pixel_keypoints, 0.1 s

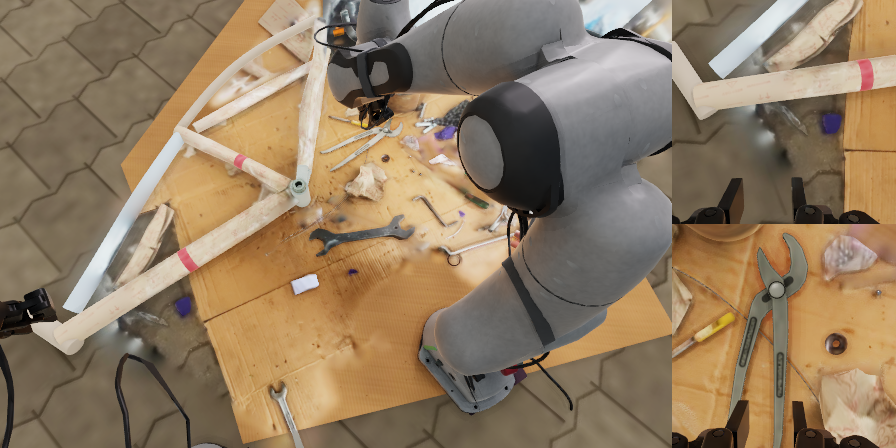R 79 -259 977, -1 36 93, 63 72 -28, 30. L -441 141 576, -8 21 98, 89 -44 16, 33. Camera 951, 0 -36 -93

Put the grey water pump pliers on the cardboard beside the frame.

R538280459525322465541345462 L139648500221629500182657499
